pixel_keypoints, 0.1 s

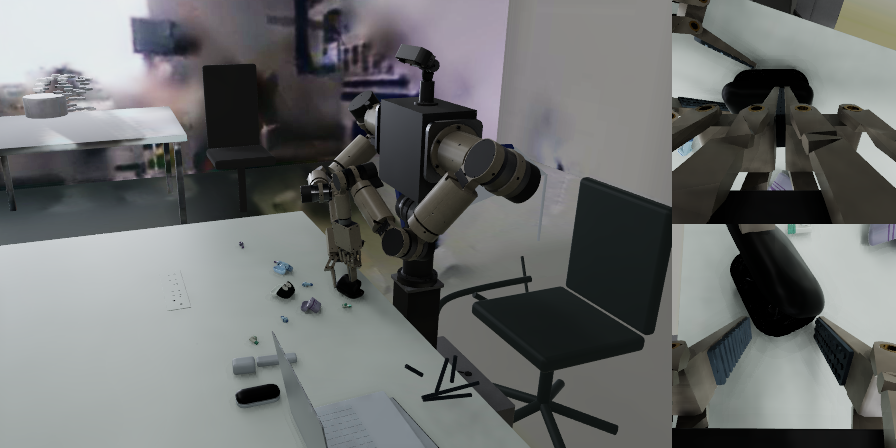R 27 188 1932, 11 95 -30, -98 6 -17, 54. L 51 156 1864, 13 89 44, 59 28 -76, 0. Camera 854, 0 -94 -34

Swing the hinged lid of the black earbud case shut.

R504535500519588500498591500 L515530506
